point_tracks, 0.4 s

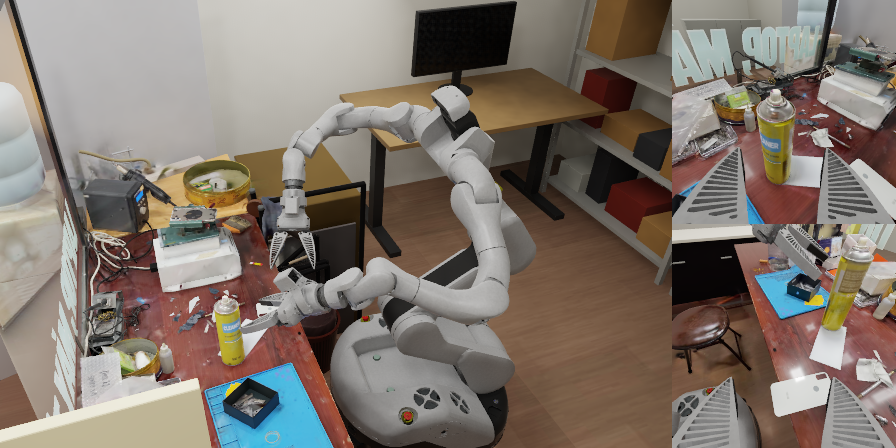R -134 130 1825, 0 98 -18, -100 0 0, 119. L -219 244 1577, -79 28 55, 34 -54 77, 103. Base. Camera 1275, 0 -83 -56
0: (293.2, 227.7, 1.847)
1: (315.1, 266.0, 1.826)
2: (270.2, 265.9, 1.825)
10: (287.5, 306.4, 1.512)
11: (264.0, 300.9, 1.625)
12: (243.4, 331.2, 1.530)
base: (0.000, 0.000, 0.000)

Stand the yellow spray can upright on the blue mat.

0: (293.2, 227.7, 1.847)
1: (315.1, 266.0, 1.826)
2: (270.1, 265.9, 1.826)
10: (280.1, 308.6, 1.521)
11: (257.3, 302.9, 1.634)
12: (236.3, 333.3, 1.540)
base: (0.000, 0.000, 0.001)
